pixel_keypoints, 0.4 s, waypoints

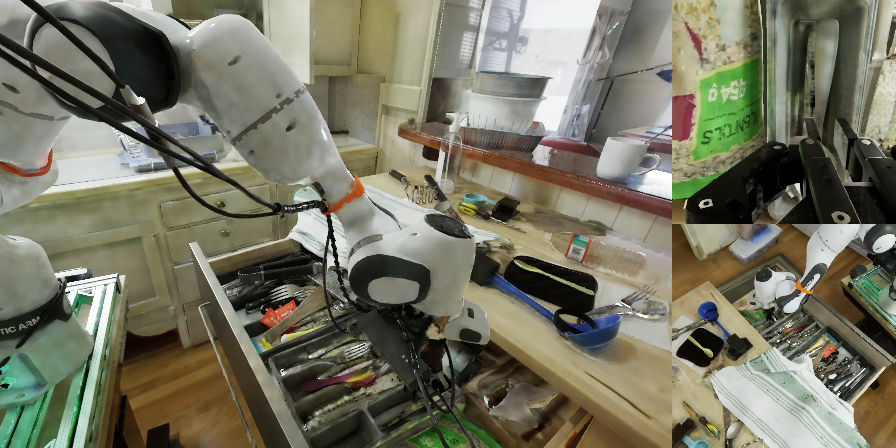R 144 307 609, -3 89 45, -47 -41 78, 19. Camera 417, 4 -89 -45

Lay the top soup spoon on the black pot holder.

R583697530580775532568753523
